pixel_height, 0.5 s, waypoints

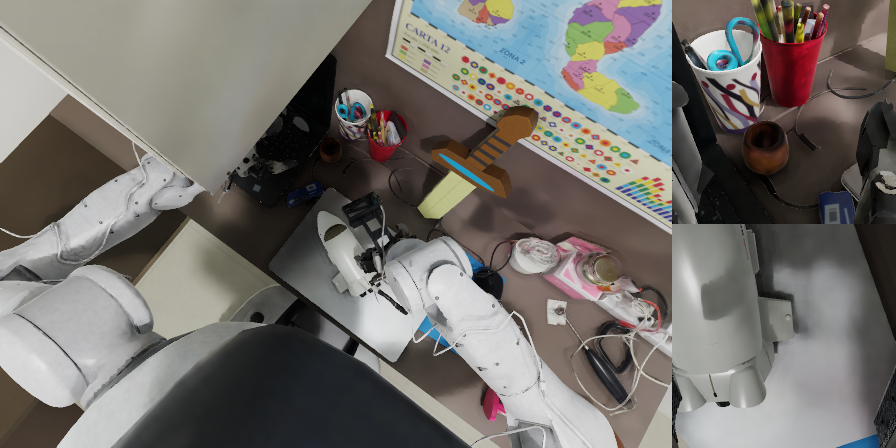R 90 723 100, -16 94 29, 88 0 47, 103. L -99 666 306, 94 4 34, 34 0 -94, 81. Camera 856, 0 98 20, 100 0 0

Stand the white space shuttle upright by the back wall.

R352244121483491489499 L278142185499501501501
